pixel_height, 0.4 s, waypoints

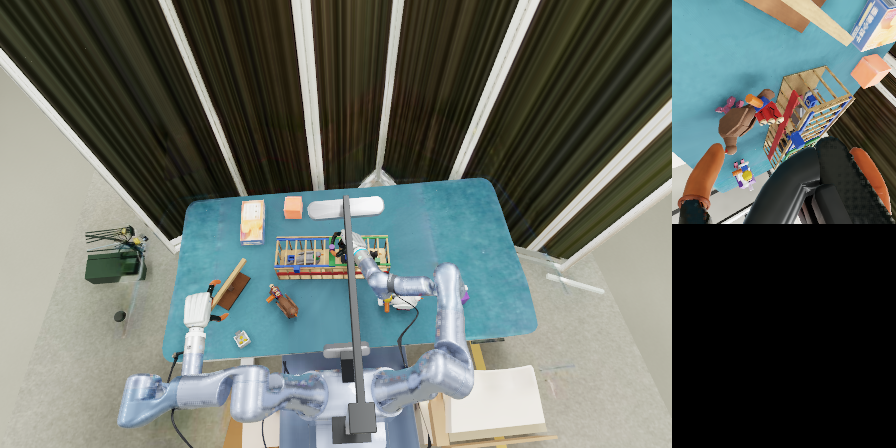R -38 1208 607, -94 34 -1, -1 -1 100, 19, tips -35 95 112, -58 112 138, -43 77 79, -57 76 66, -73 78 57. L -405 1157 393, 59 63 51, -21 -49 85, 101, tips 20 68 140, 30 160 140, 30 84 80, 44 81 69, 59 84 56. Camera 1354, -2 86 51, 100 2 0

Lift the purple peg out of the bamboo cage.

R332243181500501500481
